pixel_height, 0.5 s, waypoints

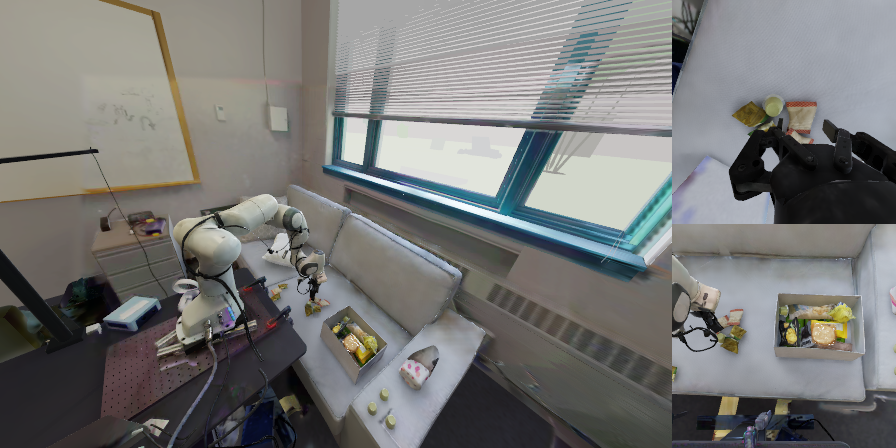R -76 1032 966, -5 100 -6, 26 7 96, 69. Camera 1075, 3 45 89, 100 -6 0

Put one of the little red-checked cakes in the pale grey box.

R316297034500499500501
